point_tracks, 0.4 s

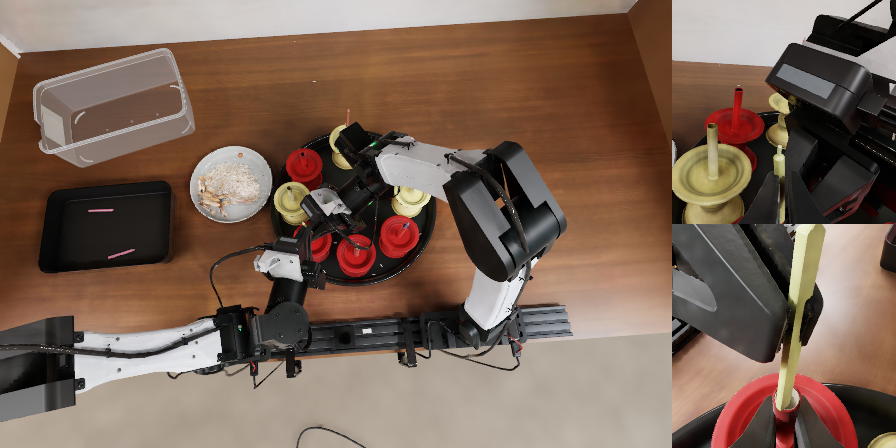R -45 19 733, -73 63 27, -58 -77 26, 10. L -55 15 672, 21 -89 40, 97 13 -23, 3. Camera 812, -1 -29 -96
0: (358.9, 192.9, 0.701)
1: (316.7, 240.3, 0.729)
2: (307.8, 227.9, 0.737)
10: (286.3, 298.9, 0.625)
11: (310.5, 233.2, 0.669)
12: (298.1, 231.4, 0.675)

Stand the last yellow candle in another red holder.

0: (358.8, 193.0, 0.701)
1: (315.8, 239.3, 0.730)
2: (308.4, 229.0, 0.736)
10: (285.9, 299.6, 0.625)
11: (309.9, 234.5, 0.673)
12: (298.8, 232.1, 0.674)
